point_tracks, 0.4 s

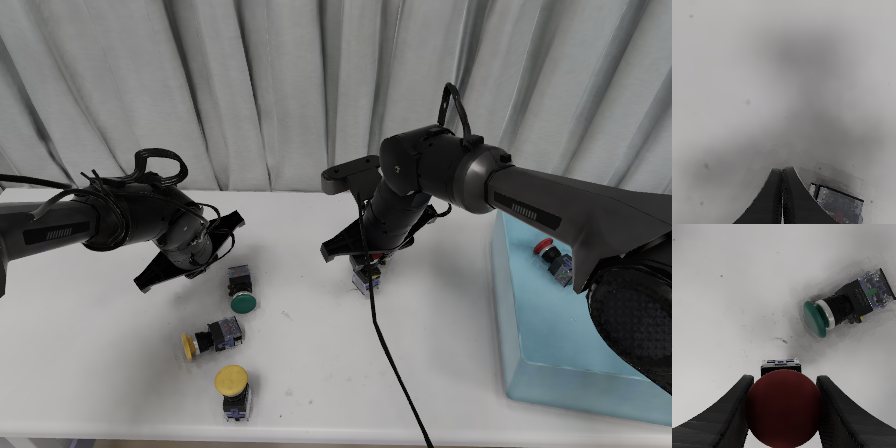R 45 44 638, -17 50 85, 88 -30 35, 35. L -203 60 687, -10 34 94, 77 -57 29, 0. Camera 556, 1 -75 -66
0: (391.9, 210.0, 0.536)
1: (351.3, 261.9, 0.628)
2: (385.3, 249.0, 0.648)
10: (183.6, 239.0, 0.575)
11: (206.5, 260.0, 0.690)
12: (195.1, 267.9, 0.684)

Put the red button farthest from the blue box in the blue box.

0: (412.4, 199.4, 0.528)
1: (380.4, 247.7, 0.628)
2: (393.3, 243.8, 0.634)
10: (183.6, 239.1, 0.575)
11: (206.6, 260.0, 0.690)
12: (195.2, 267.9, 0.684)
